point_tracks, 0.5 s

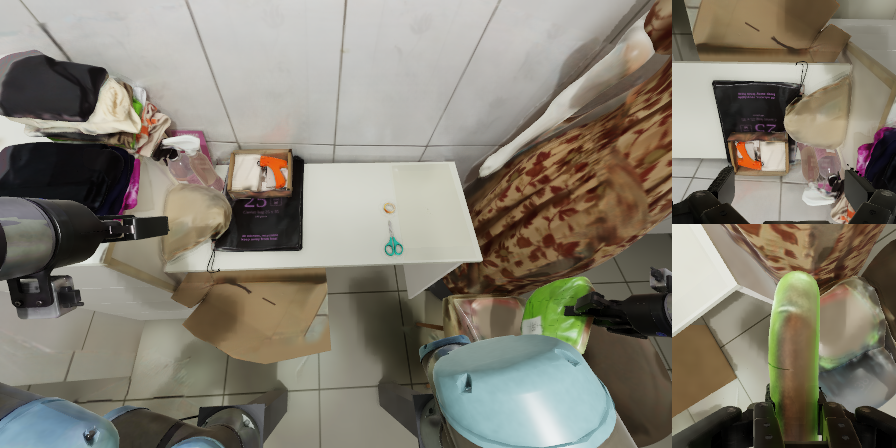R 550 208 630, -22 31 92, 84 55 2, 30. L -317 1 440, -4 -7 100, -100 4 -4, 88. Camera 850, 3 -44 -90
0: (643.4, 315.2, 0.519)
1: (568.5, 309.6, 0.629)
2: (586.4, 321.4, 0.630)
10: (66.6, 232.1, 0.321)
11: (102.0, 226.1, 0.438)
12: (171.3, 223.7, 0.442)

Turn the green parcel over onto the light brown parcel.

0: (602.9, 319.2, 0.648)
1: (550.4, 305.0, 0.764)
2: (554.1, 310.8, 0.765)
10: (66.5, 232.1, 0.321)
11: (101.9, 226.1, 0.438)
12: (171.3, 223.7, 0.442)
